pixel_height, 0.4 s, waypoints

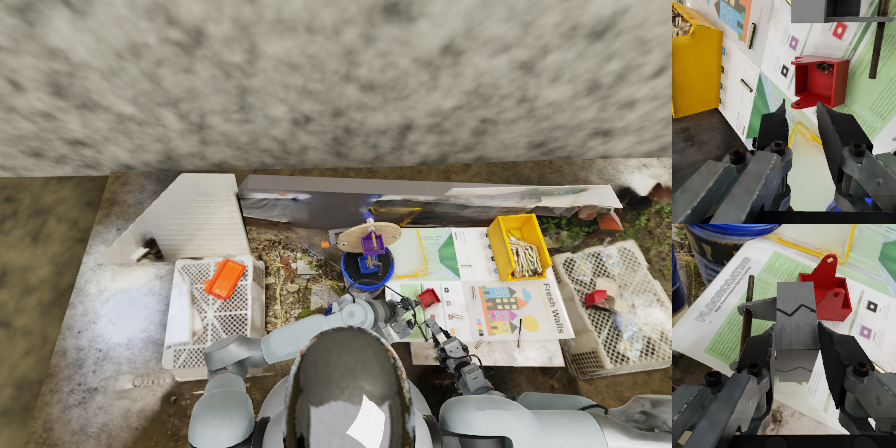R 295 1158 200, -23 59 77, 90 -17 40, 26. L 236 1134 275, 69 67 28, -62 74 -26, 19. Camera 1267, -1 90 44, 100 2 0

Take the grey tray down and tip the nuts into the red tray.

R436335095498512515489 L414321107503508493499
